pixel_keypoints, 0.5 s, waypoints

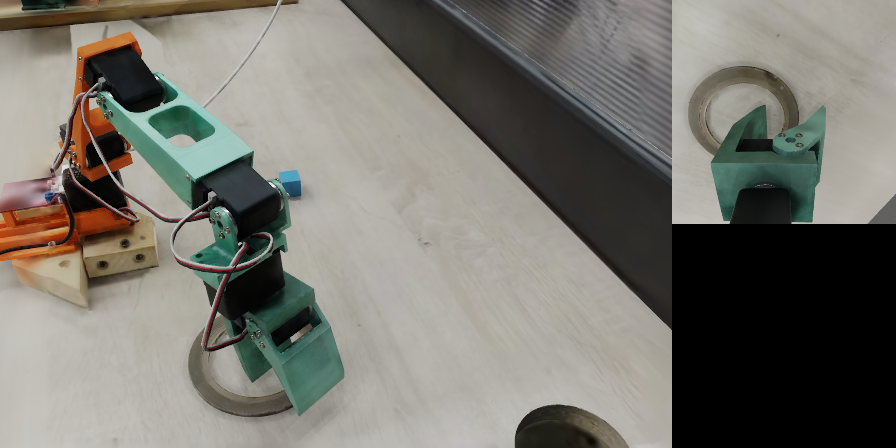R -33 101 425, 7 82 57, 71 36 -61, 43. Camera 367, 0 -77 -63

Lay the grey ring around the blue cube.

R431524527430696517483757524
